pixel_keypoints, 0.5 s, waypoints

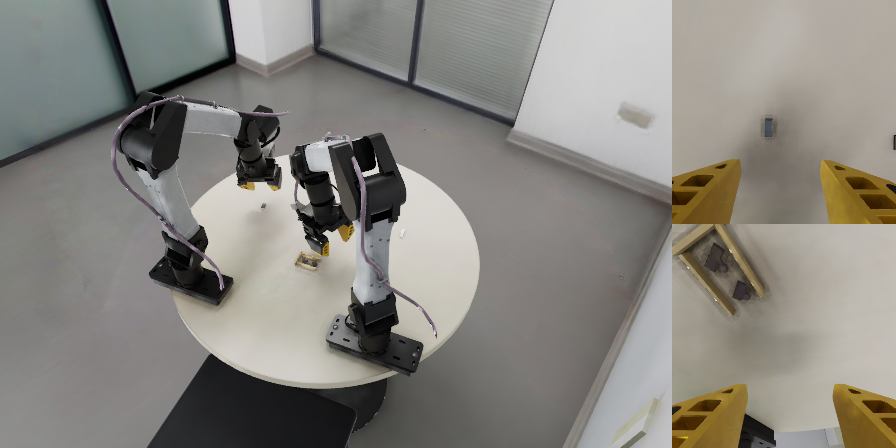R -3 48 1090, 20 78 60, 73 -52 43, 56. L -198 -103 1240, 8 51 85, 99 4 -12, 53. Camera 877, 0 -71 -70

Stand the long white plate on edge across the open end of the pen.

R562499461543567471578561446 L450422477480456472462442490
